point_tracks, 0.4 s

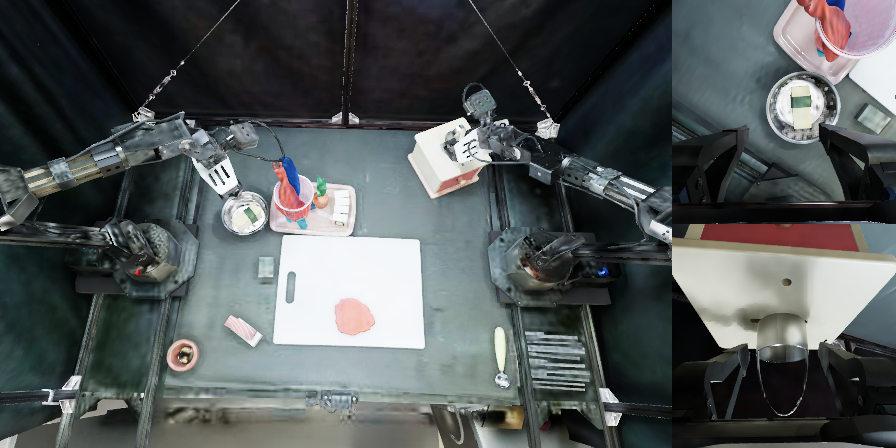R 299 -211 975, -36 -27 89, -87 43 -21, 67. L -248 -93 892, 14 27 95, 56 77 -30, 67. Camera 967, 1 -37 -93
0: (488.6, 144.7, 0.868)
1: (468.7, 133.7, 0.984)
2: (440.8, 147.1, 0.966)
10: (204.2, 161.3, 0.778)
11: (237.4, 197.6, 0.879)
12: (219.4, 169.8, 0.905)

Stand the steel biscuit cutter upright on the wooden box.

0: (509.3, 133.6, 0.794)
1: (485.9, 122.8, 0.910)
2: (455.7, 137.5, 0.893)
10: (204.2, 161.4, 0.778)
11: (237.4, 197.7, 0.879)
12: (219.4, 169.8, 0.905)
